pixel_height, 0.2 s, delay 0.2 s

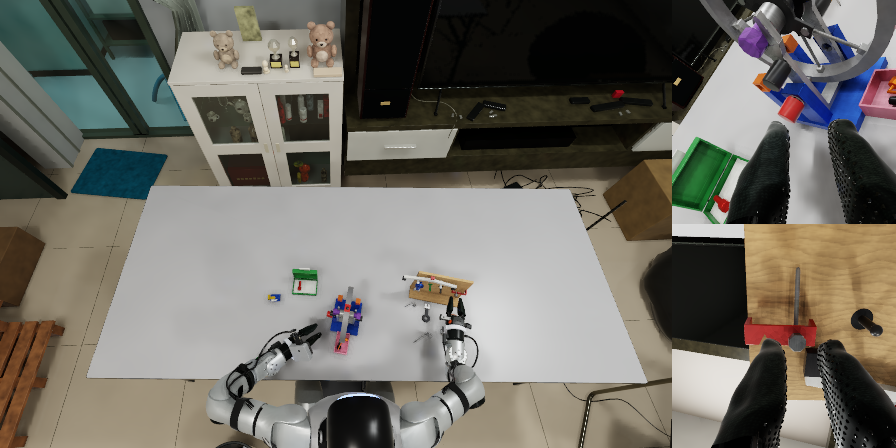R 391 1079 325, 20 11 97, -98 2 20, 18. L -57 1079 231, 78 24 58, 35 60 -72, 21. Camera 1169, 0 87 49, 100 0 0

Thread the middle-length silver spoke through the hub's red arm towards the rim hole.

R455298088500501501497 L317330091500500500499
